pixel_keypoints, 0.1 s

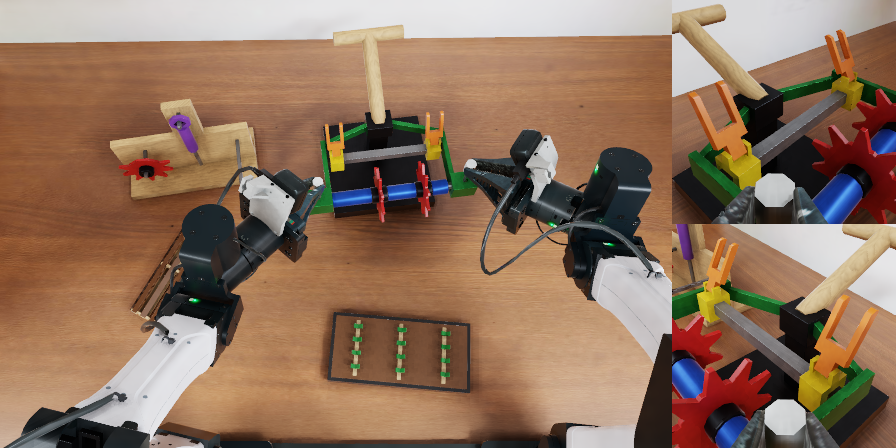R 195 -76 778, -79 -44 42, 58 -76 29, 13. L -32 -48 764, 65 -62 44, 75 61 -25, 13. Camera 881, -2 -37 -93

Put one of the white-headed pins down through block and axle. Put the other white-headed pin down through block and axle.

R721476507636429510644413505 L414530500482453502471441498
